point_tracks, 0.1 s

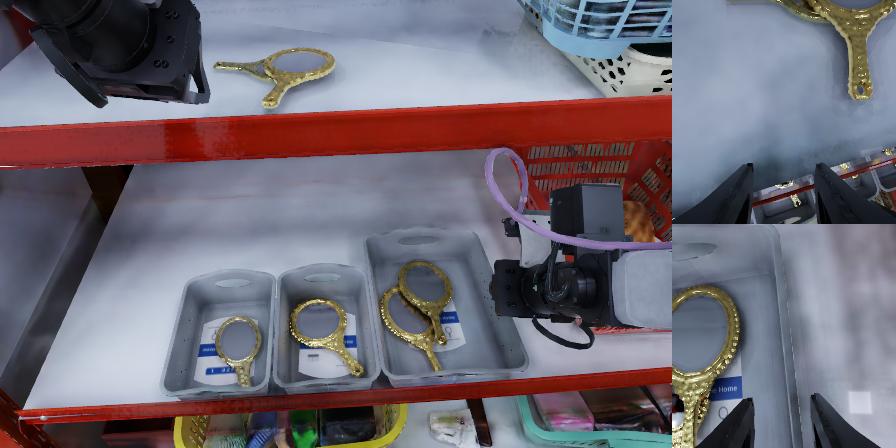R 232 88 612, -8 14 99, 100 5 7, 29. L -142 -123 418, 19 16 97, 97 13 -21, 31. Camera 566, -3 -74 -67
0: (557.0, 289.0, 0.494)
1: (489.8, 288.2, 0.610)
2: (525.0, 289.6, 0.614)
10: (89.8, 10.1, 0.301)
11: (207.6, 92.3, 0.412)
12: (157.9, 88.6, 0.423)

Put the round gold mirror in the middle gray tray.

0: (567.2, 281.9, 0.489)
1: (494.4, 282.0, 0.605)
2: (529.6, 283.2, 0.610)
10: (171.2, 2.4, 0.331)
11: (260.5, 69.5, 0.444)
12: (213.8, 66.7, 0.453)
